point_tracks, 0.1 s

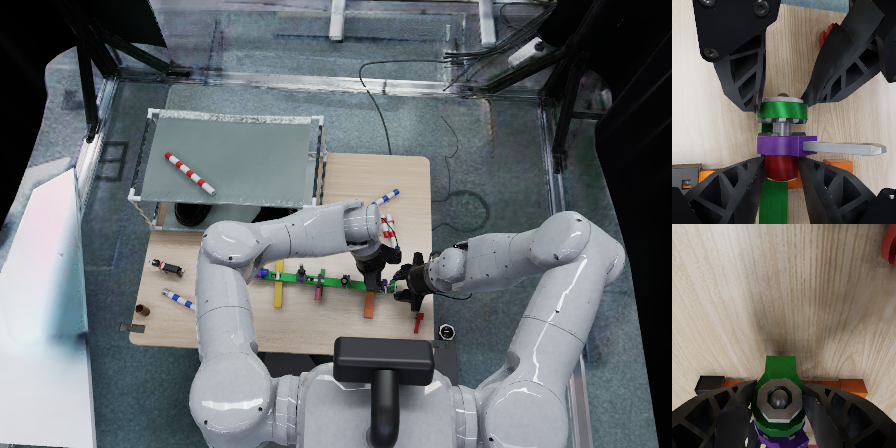R 151 163 1289, -50 27 82, -13 92 -38, 34. L 109 155 1287, 25 62 74, -10 78 -62, 20. Camera 1304, 0 -38 -92
0: (423.6, 278.3, 1.190)
1: (394.7, 276.7, 1.299)
2: (393.0, 296.8, 1.279)
10: (368.7, 257.4, 1.198)
11: (377.6, 290.4, 1.275)
12: (378.3, 277.2, 1.300)

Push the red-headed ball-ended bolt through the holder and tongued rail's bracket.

0: (423.5, 278.3, 1.190)
1: (394.5, 279.0, 1.297)
2: (393.2, 294.3, 1.281)
10: (371.1, 257.7, 1.198)
11: (380.0, 288.7, 1.278)
12: (380.5, 279.3, 1.296)
